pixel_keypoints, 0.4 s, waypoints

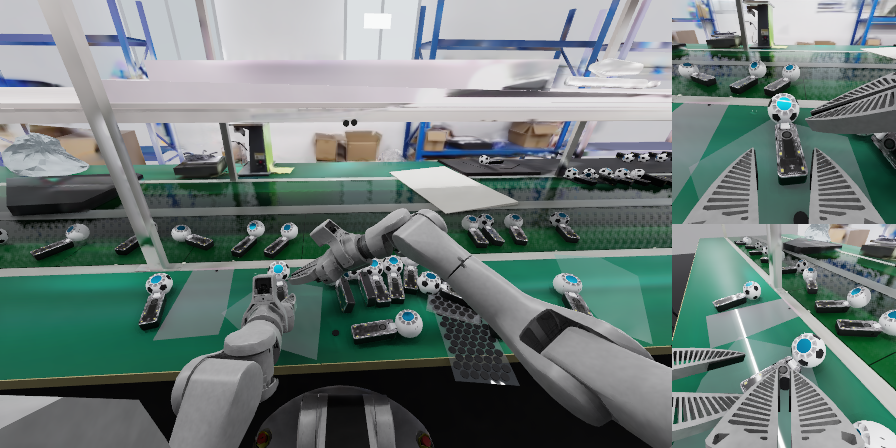R -113 148 742, -74 39 55, 36 -45 82, 13. L -157 198 711, -11 2 99, 99 -6 12, 72. Base. Camera 573, 0 -87 -49

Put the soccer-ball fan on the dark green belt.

R476563522445586527450578517 L439636543460613536426618536 B500500500
